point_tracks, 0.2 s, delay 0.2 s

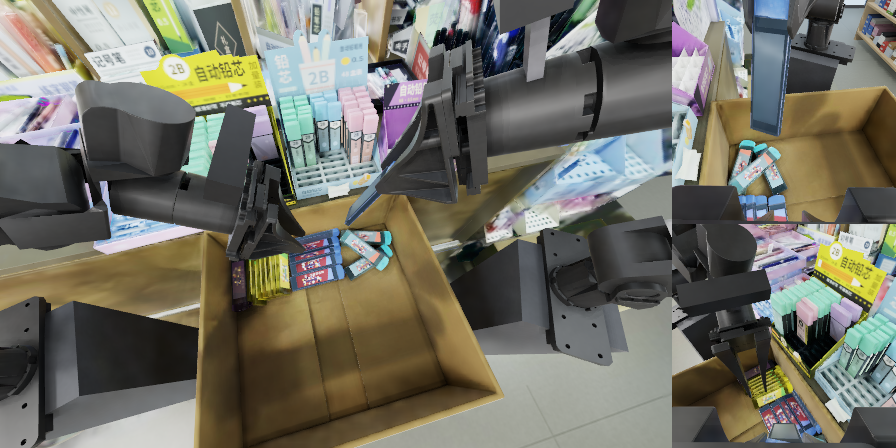R 58 -50 265, -85 5 52, 28 -81 53, 27. L -57 25 351, 87 21 44, 7 85 -53, 23. Camera 519, 0 -48 -88
0: (529.8, 156.7, 0.202)
1: (386.0, 194.2, 0.253)
2: (393.0, 163.3, 0.277)
10: (203.3, 223.6, 0.297)
11: (296.2, 254.9, 0.339)
12: (296.7, 228.2, 0.362)

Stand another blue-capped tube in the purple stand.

0: (592.7, 89.3, 0.168)
1: (413.9, 129.1, 0.235)
2: (426.0, 110.8, 0.253)
10: (229.9, 238.4, 0.322)
11: (303.9, 260.0, 0.395)
12: (302.9, 248.9, 0.405)
